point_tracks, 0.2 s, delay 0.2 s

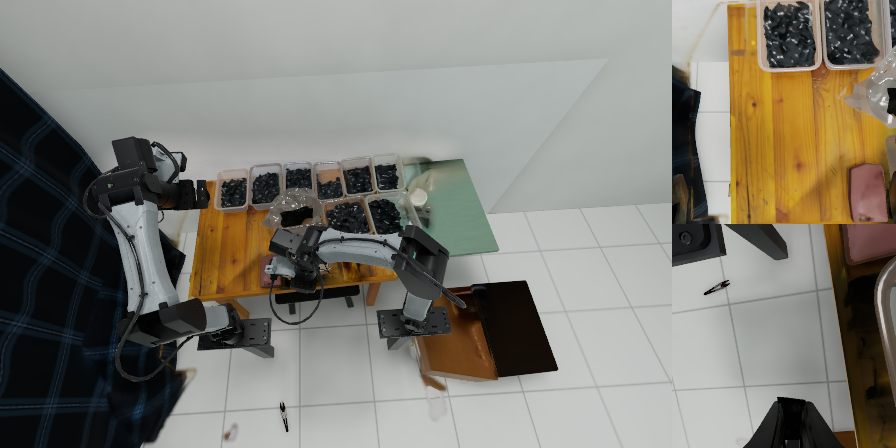R -100 180 880, -22 61 76, 9 -77 64, 11. L -374 -66 767, -4 -2 100, 100 -7 4, 98. Camera 1428, -2 -49 -87
0: (307.6, 265.7, 0.789)
1: (300.4, 291.6, 0.871)
2: (302.1, 282.0, 0.890)
10: (160.9, 194.2, 0.648)
11: (210.3, 196.3, 0.770)
12: (162.2, 199.2, 0.765)

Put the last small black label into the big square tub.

0: (305.7, 238.3, 0.802)
1: (297.6, 257.5, 0.901)
2: (301.4, 250.4, 0.913)
10: (160.9, 194.2, 0.647)
11: (210.3, 196.2, 0.770)
12: (162.2, 199.2, 0.765)
